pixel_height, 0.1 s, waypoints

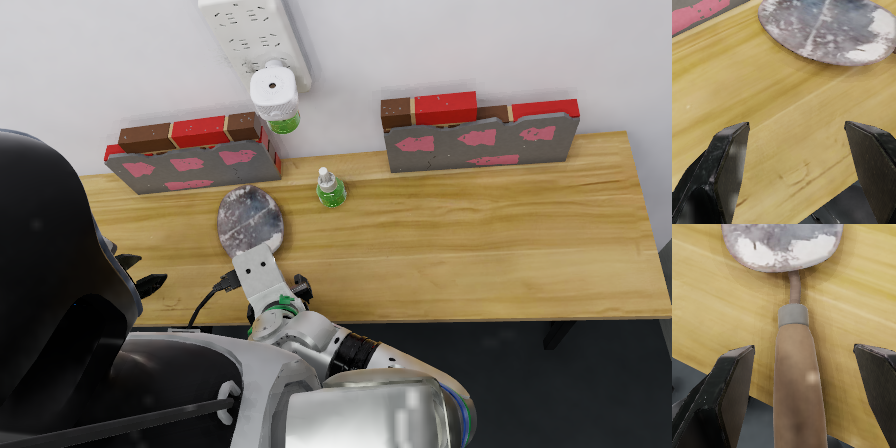R -215 667 246, -26 72 64, 92 -1 39, 55. L -406 627 276, 43 67 60, 83 -3 -55, 55. Camera 717, -17 88 45, 98 20 0

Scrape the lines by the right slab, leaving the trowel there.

R271290054502498502501 L142265094502499502501
